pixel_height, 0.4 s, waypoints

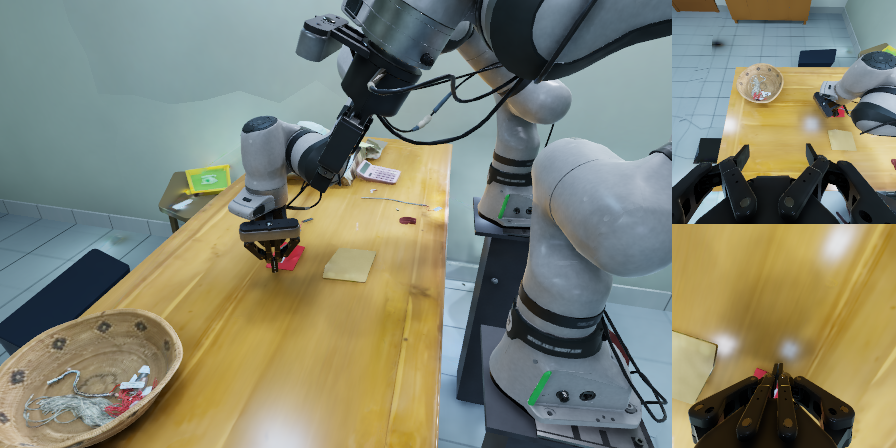R -148 577 799, 0 100 3, -99 0 -16, 5. L -14 216 506, -45 89 12, 24 -1 97, 89. Camera 603, 0 50 87, 100 0 0

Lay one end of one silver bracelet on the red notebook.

R286264021497437499495
